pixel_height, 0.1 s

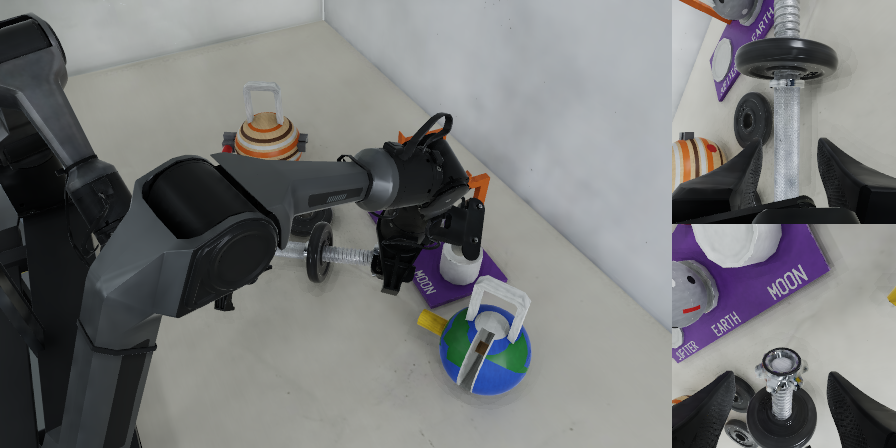R 70 566 516, -11 92 38, -22 35 -91, 70. L -115 601 549, 54 63 56, -10 71 -70, 43. Camera 669, -1 71 71, 100 1 0

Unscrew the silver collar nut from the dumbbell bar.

R390252094500500500500 L266249062500500500501
